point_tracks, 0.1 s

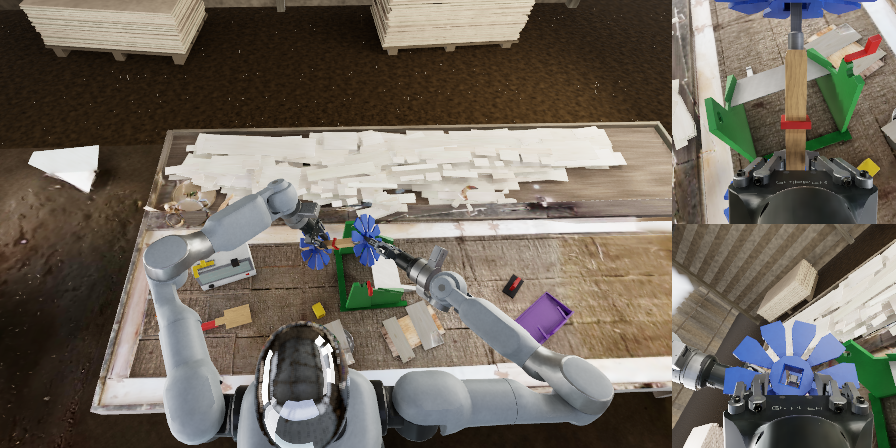R 112 50 1210, -64 -42 64, 61 22 76, 54. L -30 73 1324, 45 49 74, -21 87 -45, 22. Camera 1412, 2 -55 -84
0: (399.7, 257.9, 1.133)
1: (364.9, 237.3, 1.182)
2: (377.6, 241.9, 1.238)
10: (309.8, 228.2, 1.235)
11: (326.0, 250.5, 1.314)
12: (328.7, 239.7, 1.333)

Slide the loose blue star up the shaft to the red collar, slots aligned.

0: (391.9, 258.5, 1.150)
1: (361.5, 239.7, 1.215)
2: (367.3, 241.7, 1.240)
10: (309.8, 228.3, 1.235)
11: (326.7, 247.7, 1.319)
12: (328.0, 242.5, 1.328)
